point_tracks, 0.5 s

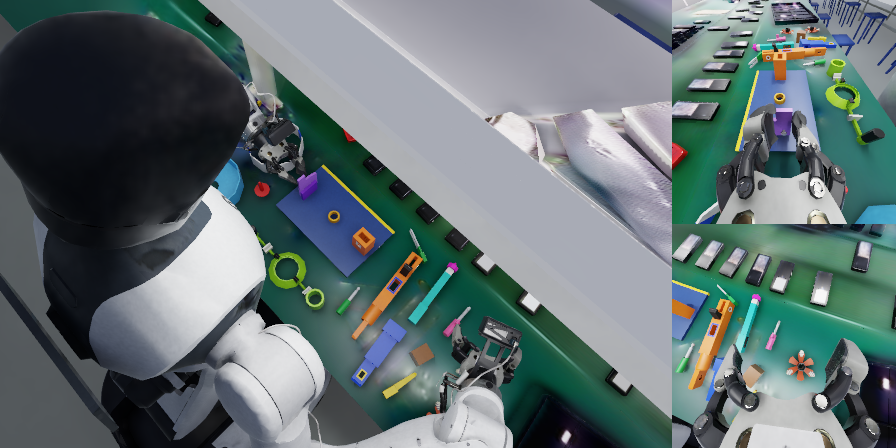R 311 238 943, 34 -47 82, 90 40 -15, 120. L -95 -119 1142, 68 74 -2, -72 65 -24, 21. Camera 1131, 0 -35 -94
0: (480.8, 381.4, 0.845)
1: (453.8, 323.4, 0.953)
2: (517.8, 353.1, 0.932)
10: (266.4, 142.1, 1.144)
11: (292.4, 182.1, 1.137)
12: (304.4, 172.0, 1.147)

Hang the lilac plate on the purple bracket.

10: (267.1, 144.2, 1.153)
11: (295.9, 181.4, 1.148)
12: (301.7, 176.4, 1.152)
